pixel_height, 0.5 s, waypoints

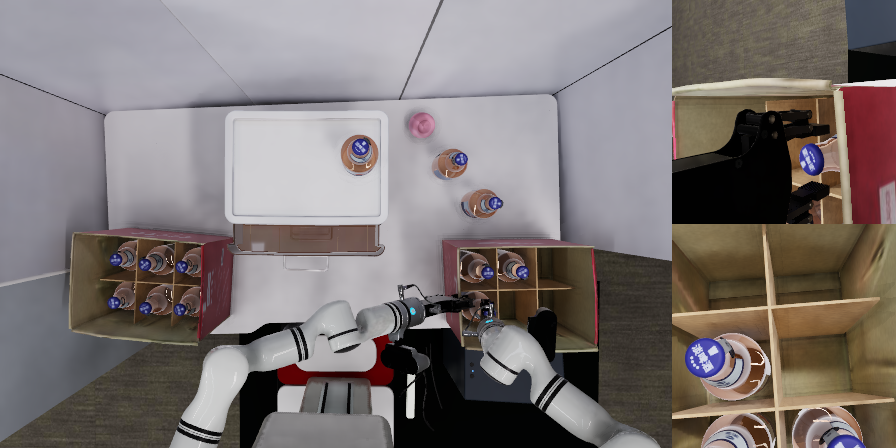R 290 1160 -232, 14 99 -1, -1 0 -100, 45. L 230 1141 -190, 77 64 7, -64 77 -4, 19. Camera 1400, -3 100 -2, 100 3 0

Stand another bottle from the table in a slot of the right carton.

R493323301500500500501 L458299257500500501481
